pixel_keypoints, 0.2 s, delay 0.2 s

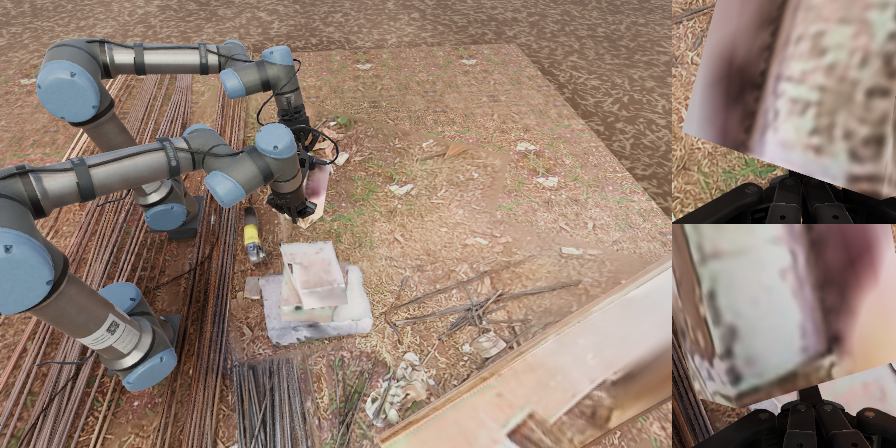R -106 -14 1060, 4 49 87, 96 22 -17, 0. L -94 -190 1215, 19 81 56, -98 22 1, 0. Camera 1145, 0 -67 -74

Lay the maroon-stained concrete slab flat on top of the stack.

R439476402460513407468512402 L448365422471420416474418414
